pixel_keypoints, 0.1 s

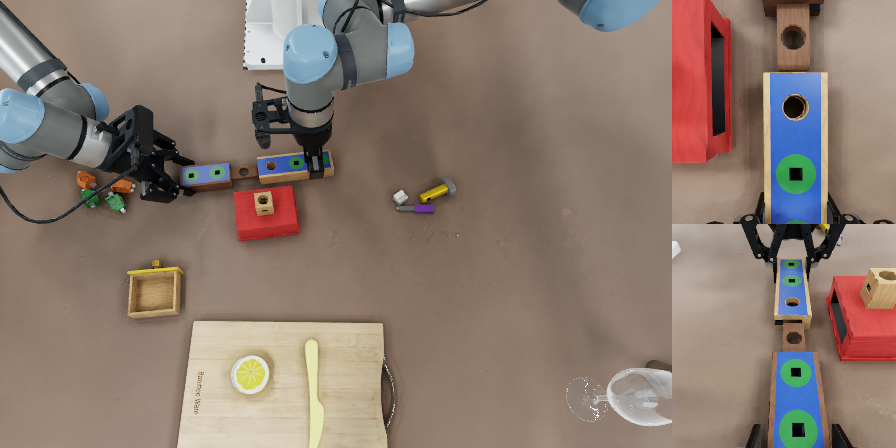R -288 -91 882, 61 22 76, 15 91 -38, 63. L -48 -121 907, -3 39 92, -15 -91 38, 49. Camera 803, 4 -39 -92

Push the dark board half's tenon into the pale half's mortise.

R297401500354407499356457501 L476359500475402491478420509
